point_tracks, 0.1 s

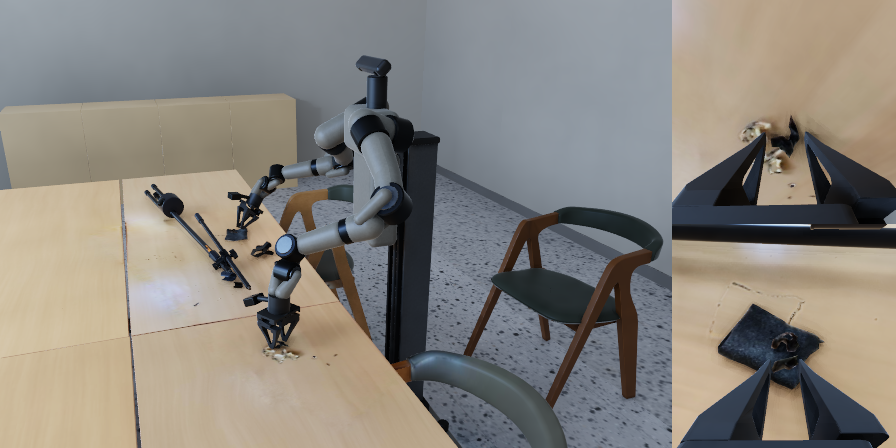R -372 4 2318, -48 88 -1, -55 -29 78, 34. L -151 306 1548, -5 95 32, 59 -23 78, 47. Base. Camera 832, 0 -94 -34
0: (255.8, 198.2, 2.320)
1: (244.2, 227.1, 2.298)
2: (238.3, 223.2, 2.339)
10: (279.2, 299.2, 1.510)
11: (286.6, 335.9, 1.574)
12: (269.6, 345.8, 1.522)
base: (0.000, 0.000, 0.000)

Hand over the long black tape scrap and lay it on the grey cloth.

0: (256.0, 198.4, 2.322)
1: (244.7, 227.6, 2.296)
2: (237.9, 223.0, 2.344)
10: (278.9, 299.3, 1.511)
11: (285.2, 336.5, 1.572)
12: (270.5, 345.1, 1.527)
